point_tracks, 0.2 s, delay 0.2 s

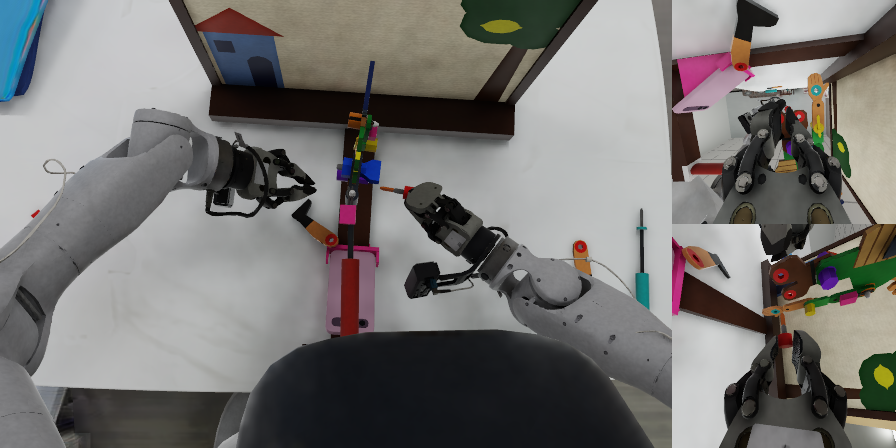R 120 -41 965, -78 -58 23, 12 -50 -86, 20. L -46 -62 975, 79 16 59, 13 -99 9, 0. Camera 1072, 0 -17 -99
0: (475.7, 243.0, 0.937)
1: (409.4, 204.7, 0.982)
2: (415.0, 191.1, 0.948)
10: (240.5, 169.3, 0.904)
11: (308.0, 179.1, 0.976)
12: (306.3, 191.4, 0.974)

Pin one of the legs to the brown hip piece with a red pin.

0: (475.7, 243.0, 0.937)
1: (410.6, 201.5, 0.974)
2: (413.5, 194.7, 0.957)
10: (254.2, 172.7, 0.910)
11: (314.9, 180.6, 0.998)
12: (302.5, 215.3, 0.994)
